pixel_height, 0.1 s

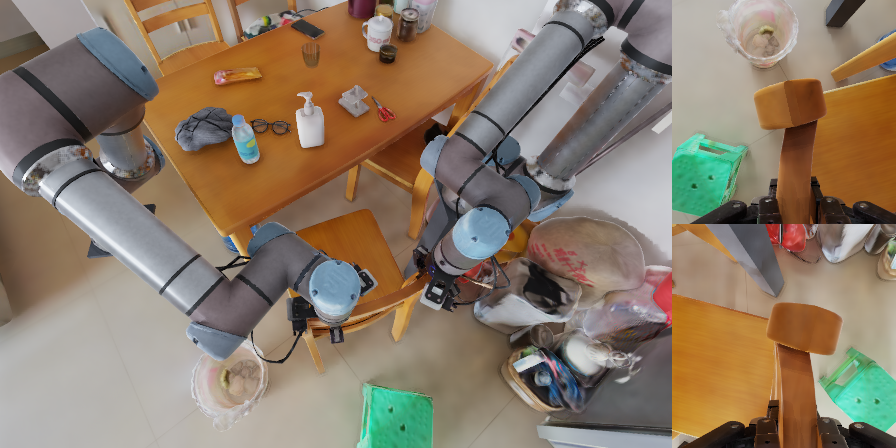R 223 767 273, -6 100 8, 56 10 -82, 25. L -3 770 189, -1 99 10, -13 -10 99, 25. Camera 855, 0 87 49, 100 0 0

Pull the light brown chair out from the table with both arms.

R430291088500501501475 L336327086499500500476
